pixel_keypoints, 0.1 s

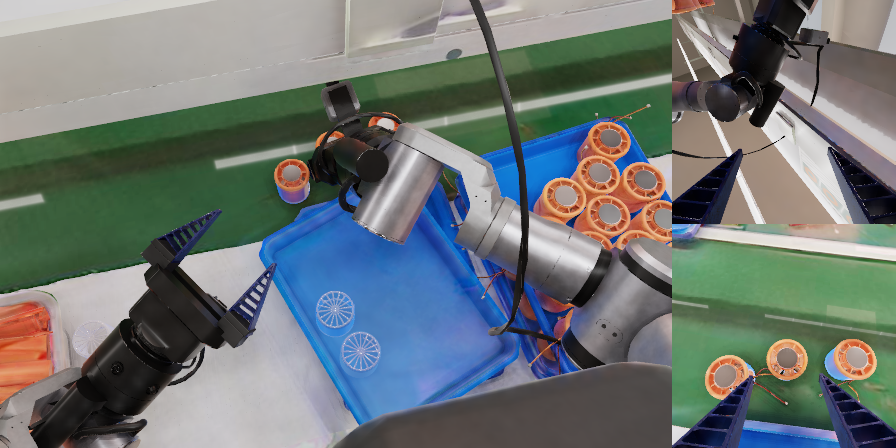R 6 -120 888, -27 -32 91, 92 -38 14, 68. L -104 21 640, 67 -74 -4, -72 -67 15, 86. Camera 885, 0 -37 -93

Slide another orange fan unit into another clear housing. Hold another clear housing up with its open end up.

R536424438480413444536379447 L336645499373479500442578499
